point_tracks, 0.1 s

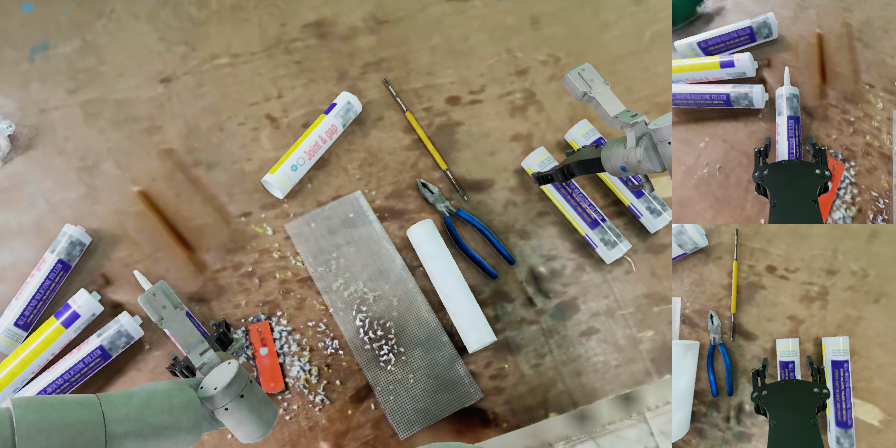R 360 -95 1094, -33 1 94, 82 -49 29, 70. L -211 182 1017, -39 -10 91, 73 -64 24, 68. Camera 1048, 0 -36 -93
0: (609.4, 158.3, 0.981)
1: (536.7, 178.9, 1.081)
2: (576.8, 153.5, 1.108)
10: (214.8, 367.9, 0.907)
11: (219.4, 324.8, 1.027)
12: (174.1, 364.1, 1.006)

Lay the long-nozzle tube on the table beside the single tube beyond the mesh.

0: (626.1, 140.0, 0.936)
1: (548.5, 162.0, 1.037)
2: (590.5, 135.6, 1.062)
10: (215.6, 369.2, 0.912)
11: (214.9, 330.8, 1.030)
12: (180.3, 360.8, 1.014)
